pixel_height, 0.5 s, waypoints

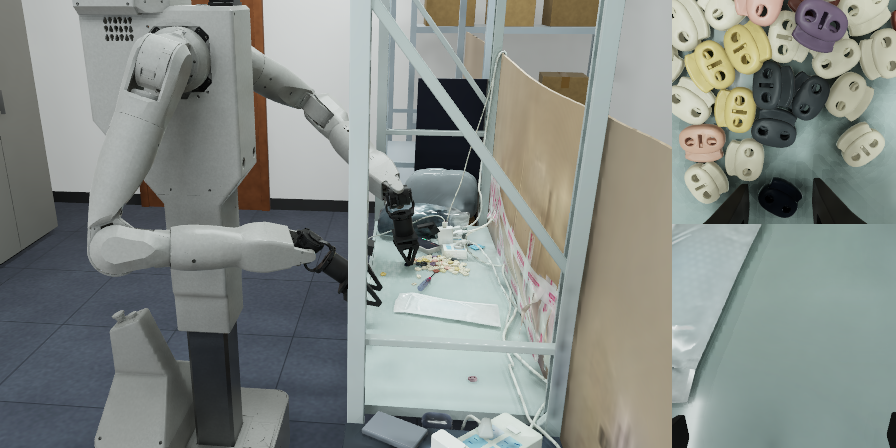R 101 688 1383, 82 56 -8, -10 -1 -100, 89. L 223 763 1767, 18 98 1, 7 0 -100, 29. Base. Camera 782, 0 34 94, 100 0 0

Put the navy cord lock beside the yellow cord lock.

R377294094500500500499 L408261015500500500501 B500500500
